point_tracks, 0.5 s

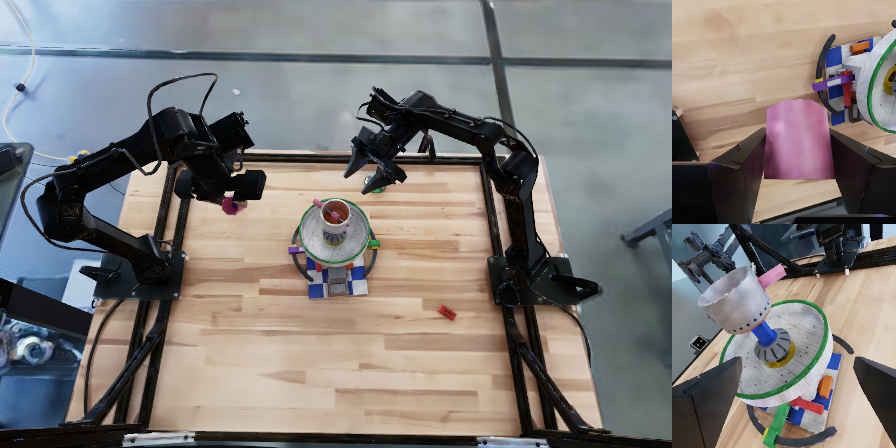R 50 -100 958, -67 73 9, -48 -52 71, 79. L -222 -45 880, 19 47 86, 97 4 -24, 40. Camera 1024, 1 -42 -91
0: (391.4, 144.3, 0.948)
1: (367.8, 191.7, 0.924)
2: (346.6, 173.1, 0.993)
10: (209.1, 171.4, 0.777)
11: (247.2, 203.8, 0.873)
12: (222.4, 203.2, 0.887)

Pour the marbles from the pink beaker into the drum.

0: (391.4, 144.4, 0.948)
1: (368.0, 192.0, 0.923)
2: (346.4, 173.2, 0.994)
10: (230.3, 160.7, 0.767)
11: (262.5, 193.0, 0.865)
12: (254.0, 195.0, 0.870)
